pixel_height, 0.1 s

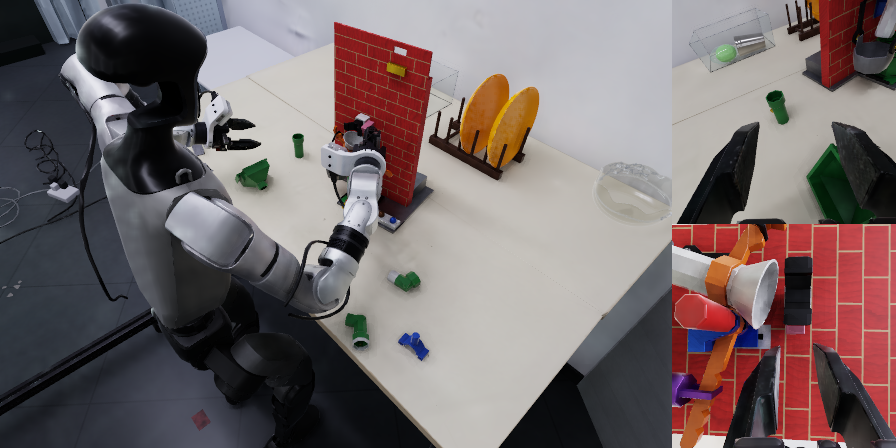R 71 502 731, 14 3 99, 1 -100 3, 22. L -187 564 833, 87 29 40, 34 23 -91, 53. Camera 683, 0 72 70, 100 0 0

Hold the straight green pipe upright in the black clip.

R378143189507506515538 L259133115525523521492
